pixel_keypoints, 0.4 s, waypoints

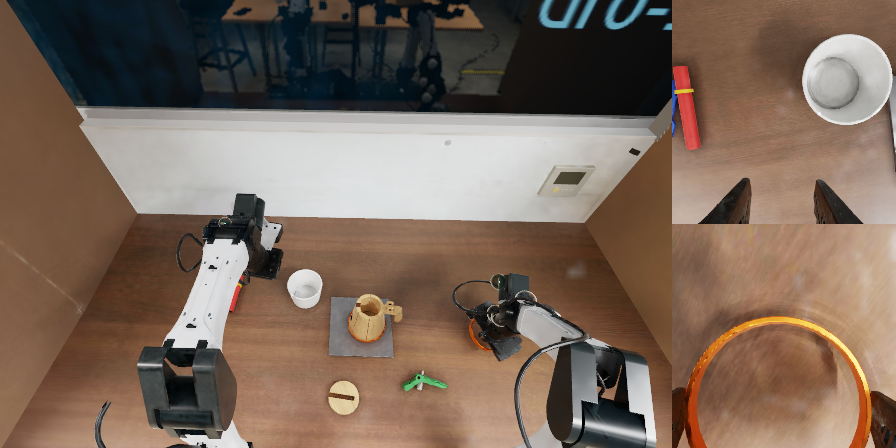R 394 289 884, 6 45 89, 44 79 -43, 85. L -166 109 802, 6 37 93, 98 16 -12, 30. Camera 889, 1 -66 -75

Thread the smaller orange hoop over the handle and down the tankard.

R666645473624620465638673494 L417546500442571500420564501
